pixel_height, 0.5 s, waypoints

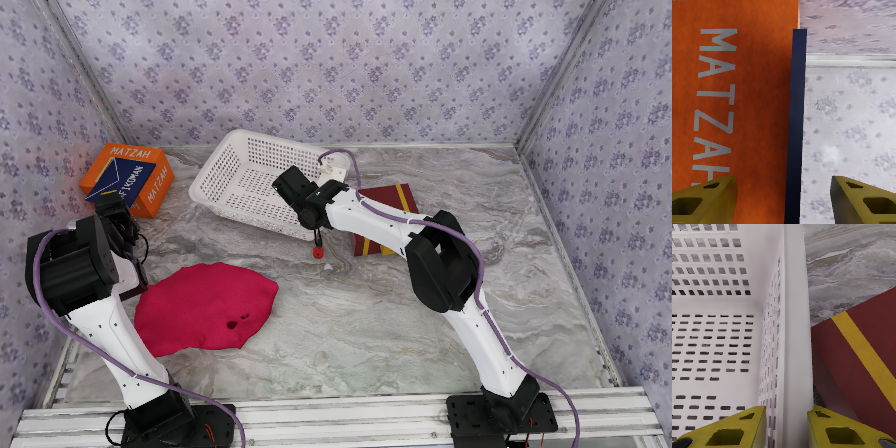R 4 746 585, 21 67 71, 96 2 -29, 17. L -495 740 570, -34 10 94, -4 -100 9, 45. Camera 848, 2 82 57, 100 -2 0

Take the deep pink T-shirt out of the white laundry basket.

R332202102500501500494 L119203108500500500499
